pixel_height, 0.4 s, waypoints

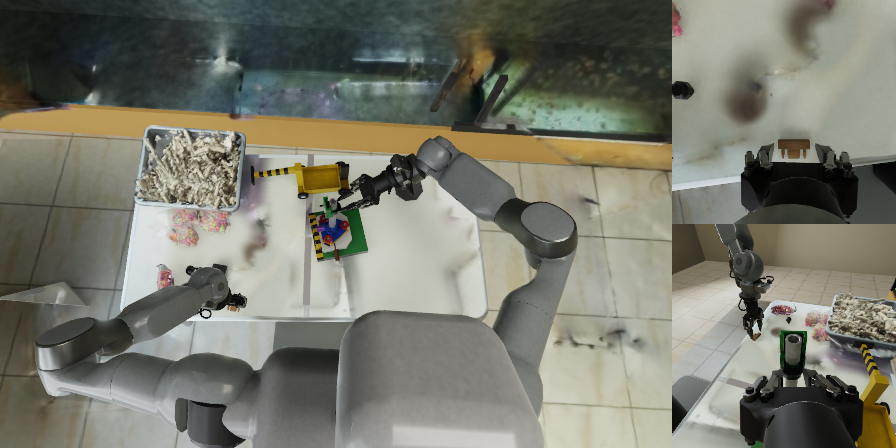R 29 1114 427, -78 58 -23, -29 -1 96, 31. L -314 1365 181, 1 100 1, 99 0 -15, 65. Camera 1388, 1 95 31, 100 -1 0

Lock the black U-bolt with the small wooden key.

R340205274500500500469 L234303012500500500501
